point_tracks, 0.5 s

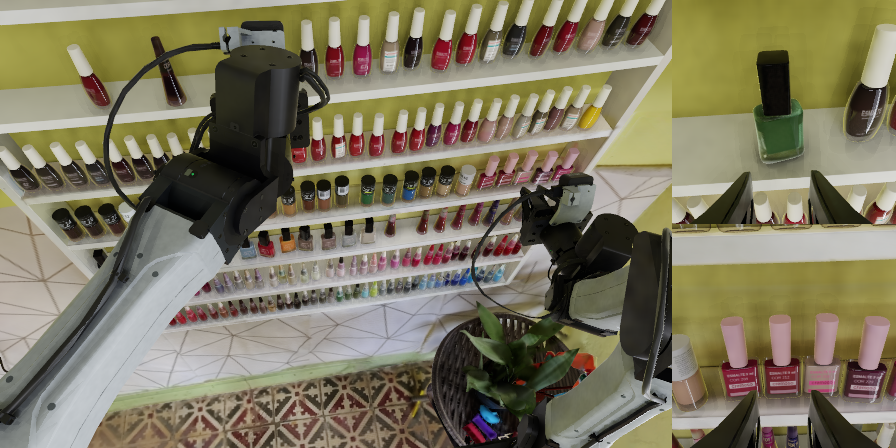R 350 -54 766, -15 -74 65, 99 -12 9, 26. L -91 -163 535, -13 -63 77, 99 -8 10, 29. Camera 677, 0 -57 -82
0: (566.6, 245.9, 0.688)
1: (520.5, 195.0, 0.764)
2: (545.3, 191.9, 0.768)
10: (262.0, 138.2, 0.442)
11: (282.0, 91.6, 0.537)
12: (242.5, 93.7, 0.532)

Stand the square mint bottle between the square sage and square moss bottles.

0: (566.6, 245.9, 0.688)
1: (520.8, 194.9, 0.764)
2: (545.1, 191.9, 0.768)
10: (257.7, 129.6, 0.431)
11: (278.6, 79.9, 0.523)
12: (238.5, 83.1, 0.520)
